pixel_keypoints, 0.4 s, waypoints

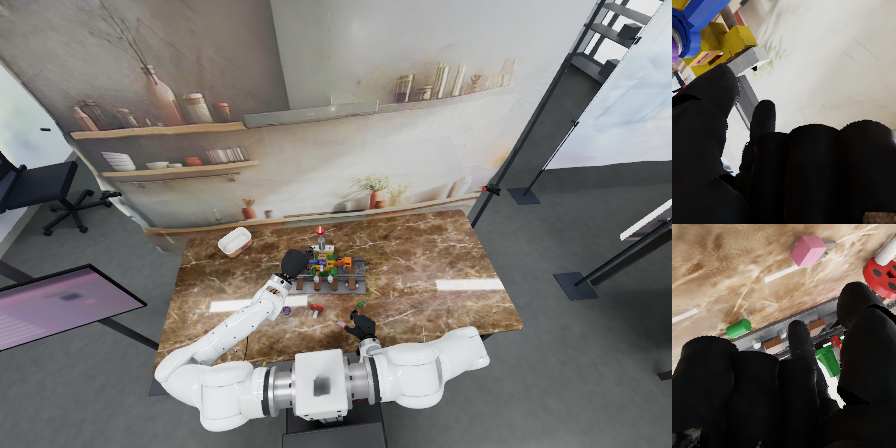R 58 422 1180, -79 0 61, -48 61 -63, 33, tips 5 -120 209, 13 -166 194, -24 -127 100, -12 -128 91, 9 -120 81. L -114 129 1092, 43 -3 90, 13 -99 -9, 24, tips -23 127 202, -12 153 193, -28 125 101, -16 123 93, 2 118 87. Camera 1262, -2 -62 -79

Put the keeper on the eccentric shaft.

R538663508517642511511663509t501499500i500501500 L454555500472539500471559501m500500500
